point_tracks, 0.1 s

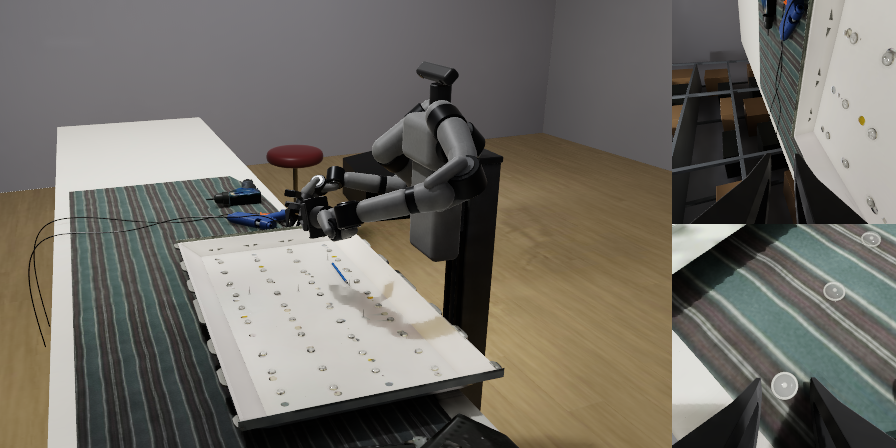R -145 23 2266, -34 85 -41, -89 -15 43, 31. L -88 -17 1835, -50 1 87, 16 98 8, 15. Camera 812, 0 -94 -34
0: (305.2, 200.6, 2.315)
1: (298.8, 232.1, 2.255)
2: (285.4, 229.7, 2.277)
10: (324.9, 217.1, 1.731)
11: (304.3, 224.1, 1.837)
12: (302.2, 211.4, 1.834)

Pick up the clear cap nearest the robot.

0: (305.3, 201.2, 2.316)
1: (298.2, 232.5, 2.257)
2: (286.1, 230.3, 2.277)
